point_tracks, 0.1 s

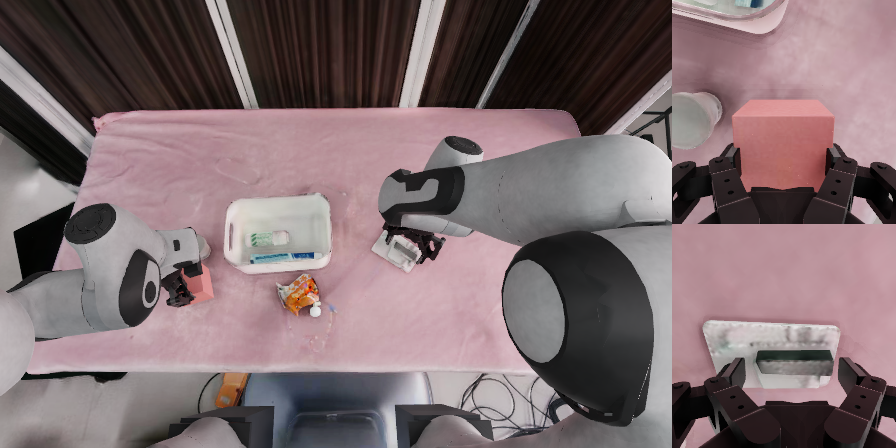R 168 65 881, -17 63 76, 81 53 -25, 78. L -331 128 796, 3 40 92, 30 87 -39, 61. Camera 862, -3 -39 -92
0: (421.8, 219.5, 0.790)
1: (387.5, 239.7, 0.894)
2: (421.8, 261.7, 0.869)
10: (161.5, 266.2, 0.686)
11: (189.8, 299.0, 0.780)
12: (184.6, 265.2, 0.811)

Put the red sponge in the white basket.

0: (422.0, 219.3, 0.784)
1: (388.0, 239.1, 0.889)
2: (422.5, 261.1, 0.864)
10: (159.4, 265.0, 0.678)
11: (186.9, 289.5, 0.780)
12: (184.2, 272.3, 0.796)
